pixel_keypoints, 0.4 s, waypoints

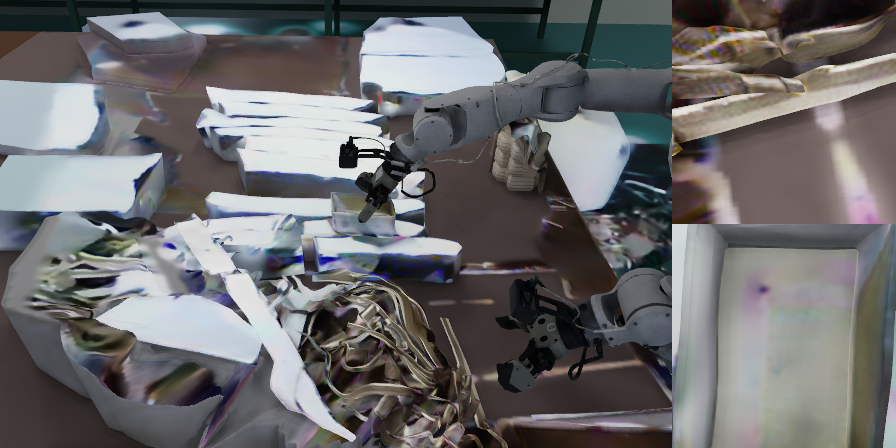R 53 -39 1346, -59 65 48, 5 -56 82, 121. L 270 215 1012, -81 37 45, 18 -58 80, 121. Camera 864, 0 -82 -57

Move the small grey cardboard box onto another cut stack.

R557423502523504502524453502
